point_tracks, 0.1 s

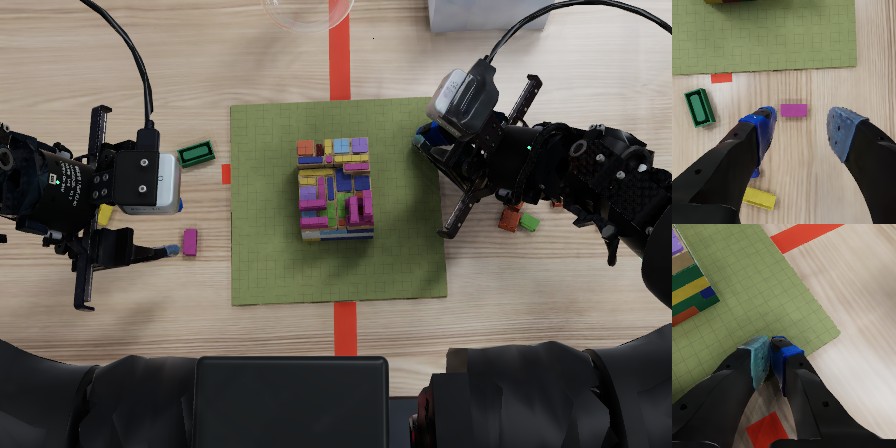R 79 -78 896, -67 -20 72, 51 -83 24, 0. L -139 4 827, 62 23 75, -2 96 -28, 33. Camera 849, -1 -29 -96
0: (526.6, 159.3, 0.810)
1: (416.2, 148.2, 0.894)
2: (426.8, 130.7, 0.899)
10: (55.3, 192.2, 0.737)
11: (170.8, 258.7, 0.819)
12: (174.9, 198.8, 0.834)

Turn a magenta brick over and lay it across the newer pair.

0: (525.4, 158.1, 0.810)
1: (414.5, 146.5, 0.892)
2: (425.0, 129.0, 0.897)
10: (14.4, 201.4, 0.763)
11: (148.7, 258.1, 0.828)
12: (152.0, 198.4, 0.843)
